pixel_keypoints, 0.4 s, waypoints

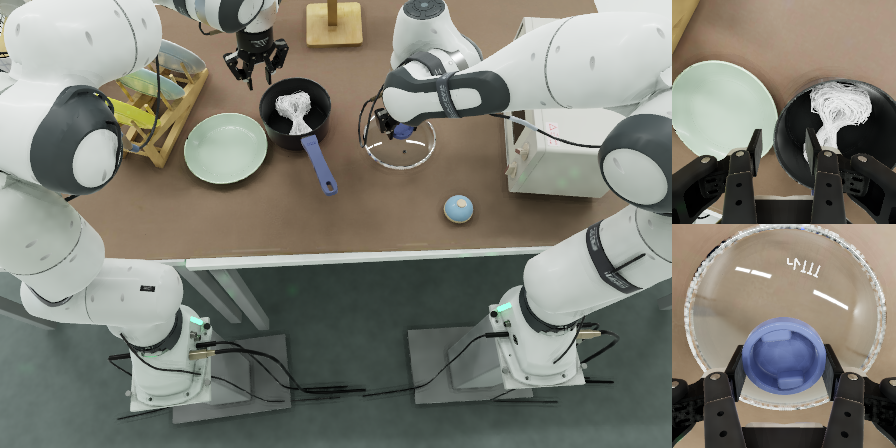R 152 -216 1087, 1 41 91, 93 -35 14, 58. L -173 -321 1060, -7 46 89, 90 -35 26, 42. Camera 988, -2 -41 -91

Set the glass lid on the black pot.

R500239436493304445508296440 L339169455358245454338259438
